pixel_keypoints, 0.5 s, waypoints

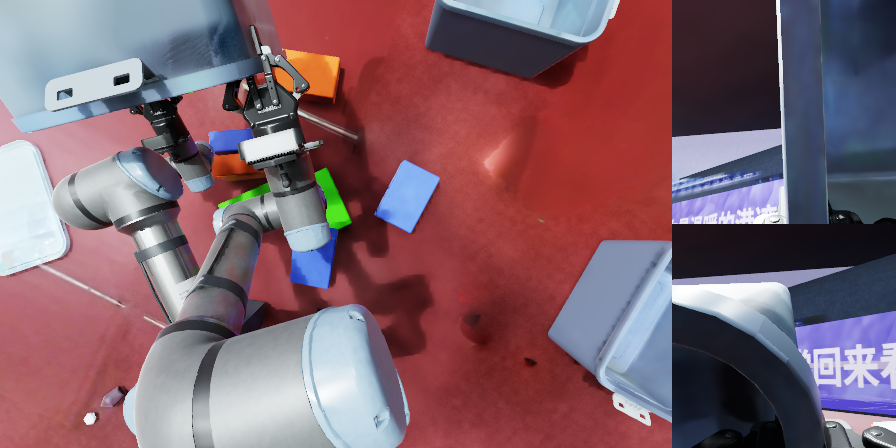R -121 -259 429, -24 -91 -32, 97 -23 -6, 15. L -465 -357 720, -22 -77 -60, 97 -22 -7, 17. Camera 1190, -6 4 -100

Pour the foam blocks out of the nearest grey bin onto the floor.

R422347475388219496401213498 L323364504300289516292293514
